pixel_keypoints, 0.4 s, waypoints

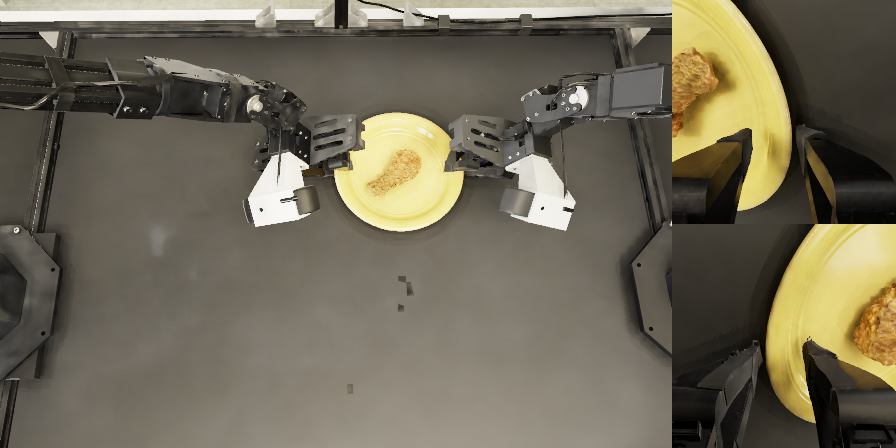R 169 -76 725, -46 26 85, -89 -16 -43, 24. L 4 -76 726, 49 28 83, -87 14 47, 24. Camera 684, -1 -32 -95

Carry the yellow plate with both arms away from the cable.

R722347448662411457633399454 L430341450468407460500397455
